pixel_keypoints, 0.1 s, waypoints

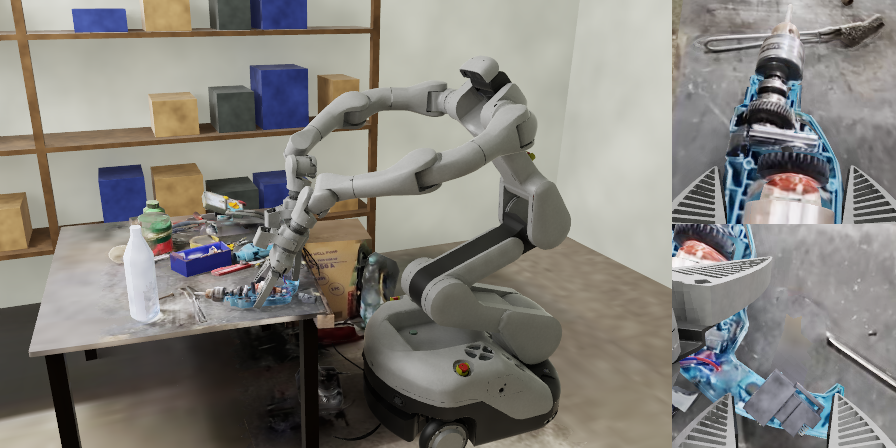R -141 148 1921, -10 95 30, -36 -32 88, 78. L -235 210 1824, -51 82 27, -19 -42 89, 100. Camera 848, 0 -94 -34

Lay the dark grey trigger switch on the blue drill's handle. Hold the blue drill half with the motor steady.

R458516500460580497451560502 L441557499421591498423621502
